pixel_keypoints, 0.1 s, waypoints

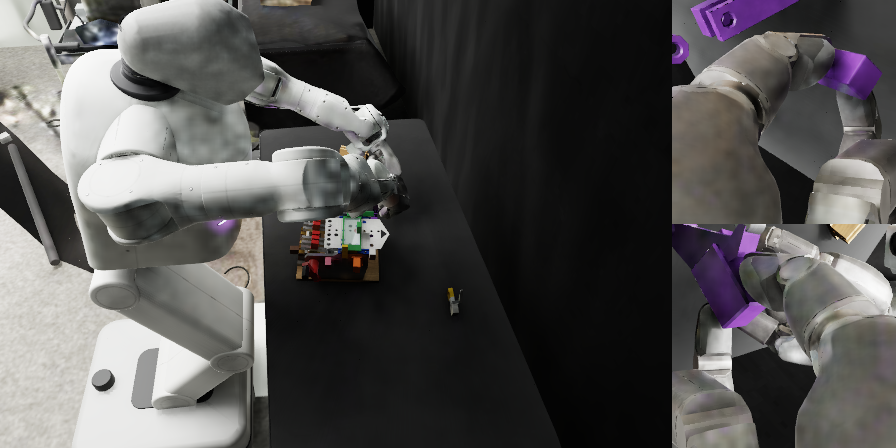R 110 -69 1296, -25 23 94, -96 -21 -20, 15, tips -42 -83 194, -41 -106 195, -24 -78 97, -5 -82 91, 16 -87 80. L 126 -71 1414, -27 96 11, 89 20 42, 10, tips -41 85 192, -41 103 193, -25 77 99, -5 79 94, 14 83 85. Camera 1058, 0 -69 -73

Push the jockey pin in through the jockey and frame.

R559442503545464501539461504t500500500i500500500l500500500 L556402499546465499541462502t500500500i500500500
